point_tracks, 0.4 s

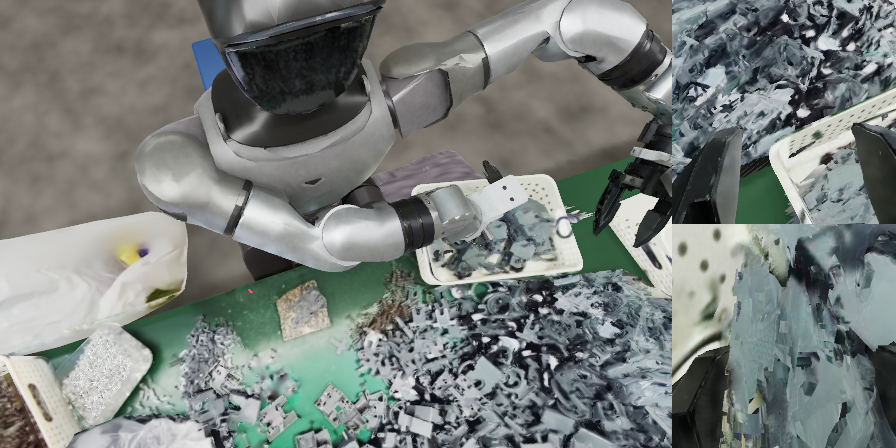R 242 -7 660, 46 1 89, 45 86 -24, 58. L 382 14 508, -27 90 35, -95 -31 7, 49. Camera 668, 0 -27 -96
0: (462.7, 218.4, 0.553)
1: (462.2, 201.2, 0.669)
2: (486.2, 239.5, 0.650)
10: (671.1, 148.5, 0.466)
11: (593.9, 226.5, 0.510)
12: (645.0, 242.6, 0.505)

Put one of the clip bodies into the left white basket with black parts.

0: (456.2, 220.6, 0.477)
1: (457.4, 200.0, 0.593)
2: (483.8, 244.4, 0.574)
10: (671.3, 148.6, 0.465)
11: (593.7, 226.5, 0.510)
12: (645.2, 242.8, 0.505)
